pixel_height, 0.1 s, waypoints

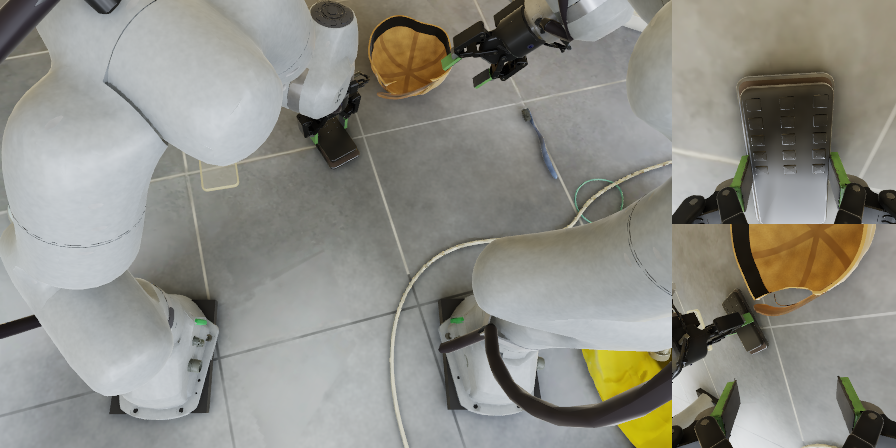R 268 737 592, -57 82 -2, 82 57 0, 87. L 15 902 561, 0 100 1, 86 0 52, 69. Camera 920, 3 94 35, 100 -4 0

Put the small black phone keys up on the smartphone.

R459075183501501500501 L328131018499500500518
